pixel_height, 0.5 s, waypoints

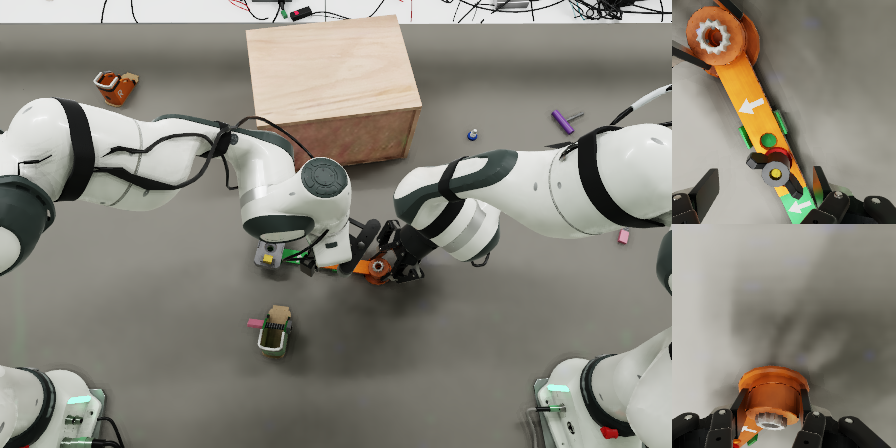R 118 1007 334, -49 85 -20, 37 -1 -93, 47. L -6 984 360, 0 100 3, -53 2 -85, 80. Camera 1028, 2 92 40, 100 -2 0

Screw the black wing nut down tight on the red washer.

R381267022500500500460 L324256043497367498499
